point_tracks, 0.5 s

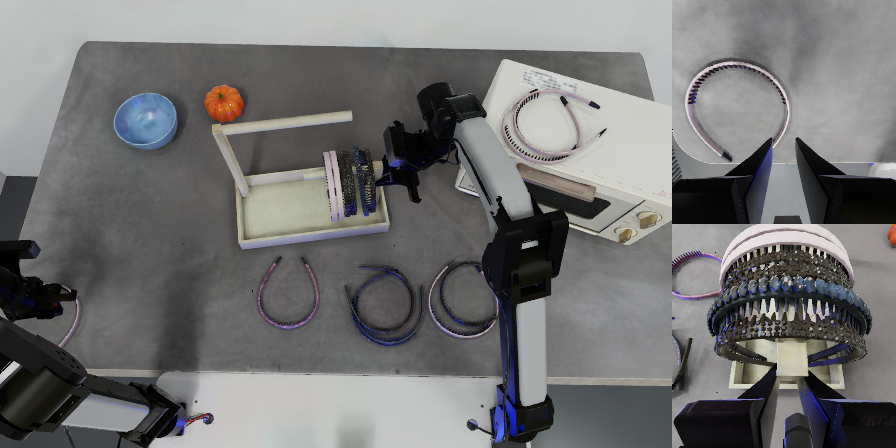R 82 -87 935, -64 37 67, -13 -91 38, 15. L -509 157 858, 5 41 91, 100 -4 -4, 21. Camera 929, -1 -38 -93
0: (425.1, 150.1, 0.854)
1: (379.7, 187.2, 0.929)
2: (376.8, 171.6, 0.942)
10: (6.8, 292.9, 0.749)
11: (63.2, 311.1, 0.857)
12: (40.7, 311.8, 0.859)

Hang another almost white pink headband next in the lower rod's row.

0: (425.2, 150.0, 0.854)
1: (379.0, 183.8, 0.931)
2: (377.3, 174.8, 0.939)
10: (9.0, 294.2, 0.755)
11: (64.8, 311.3, 0.864)
12: (41.7, 312.0, 0.866)
